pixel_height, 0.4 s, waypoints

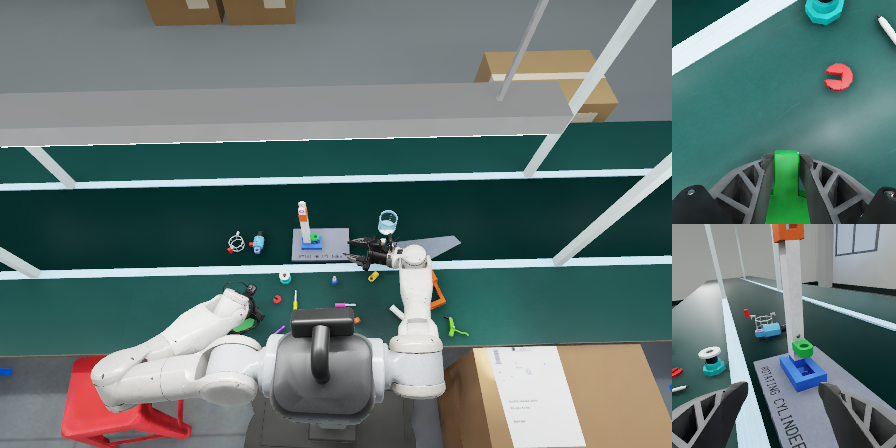R 32 1289 636, -94 20 29, 31 10 94, 53. L -317 1320 427, 4 94 33, 88 12 -45, 16. Camera 1395, -1 86 50, 100 1 0

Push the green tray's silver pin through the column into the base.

R351245186482500536482 L266291136514511451484
